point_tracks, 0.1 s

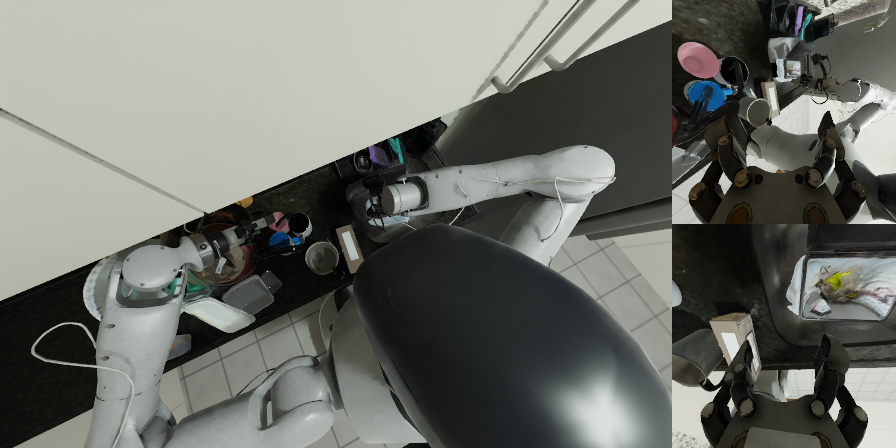R 157 -43 799, -12 12 99, 96 -25 15, 89. L -195 2 563, 61 -35 71, 63 -33 -70, 98. Camera 886, -1 -26 -97
0: (387.9, 206.7, 0.681)
1: (363.3, 216.5, 0.791)
2: (389.3, 209.5, 0.807)
10: (220.4, 242.9, 0.477)
11: (273.8, 217.0, 0.521)
12: (257.0, 231.3, 0.604)

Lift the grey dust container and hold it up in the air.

0: (363.3, 215.8, 0.673)
1: (344.2, 226.7, 0.787)
2: (372.6, 218.9, 0.795)
10: (229.1, 235.8, 0.490)
11: (280.6, 211.5, 0.528)
12: (266.5, 227.7, 0.613)
